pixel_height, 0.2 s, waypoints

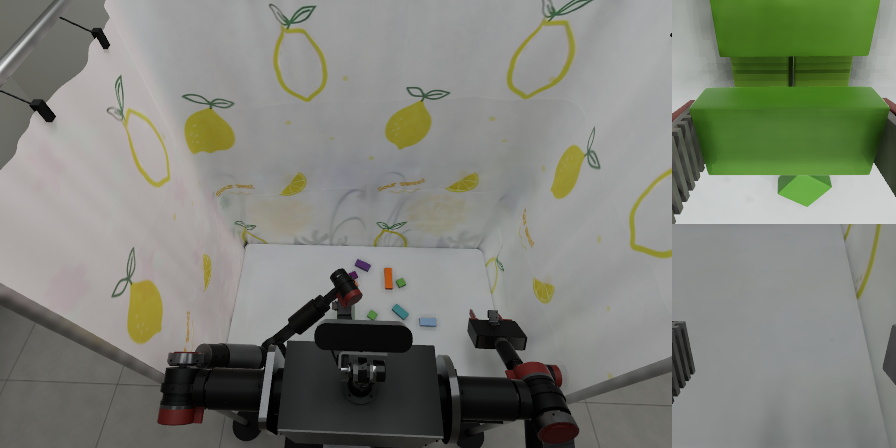R 455 1183 434, 5 63 77, 100 -1 -6, 70. L 23 1279 477, 12 99 -1, 3 1 100, 57. Camera 1337, -2 83 56, 100 2 0

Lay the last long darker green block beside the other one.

R484314153500500500500 L350314049501499500493
